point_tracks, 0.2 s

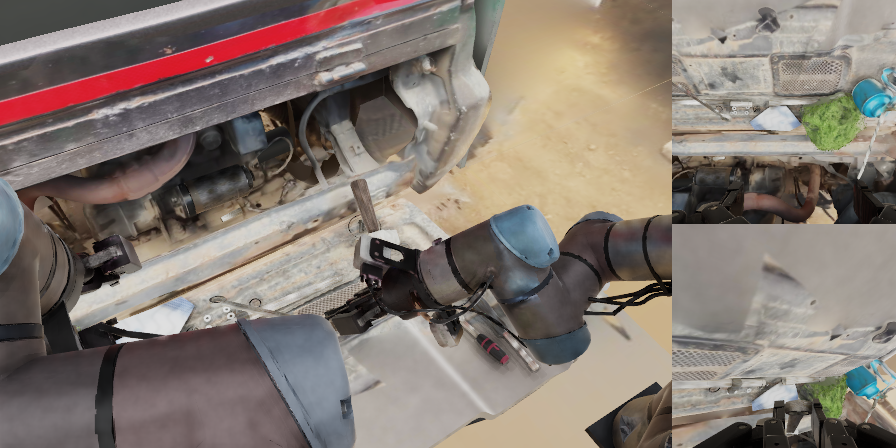R -8 139 775, -77 41 50, -41 29 -87, 24. L -263 68 520, -27 22 94, -87 38 -33, 88. Camera 880, 0 -65 -76
0: (399.9, 292.0, 0.715)
1: (337.0, 314.2, 0.794)
2: (324.2, 327.9, 0.756)
10: (28.4, 280.7, 0.407)
11: (2.1, 319.7, 0.502)
12: (118.0, 272.6, 0.537)

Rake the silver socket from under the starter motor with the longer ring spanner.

0: (397.9, 290.8, 0.716)
1: (332.0, 316.4, 0.785)
2: (326.0, 322.4, 0.768)
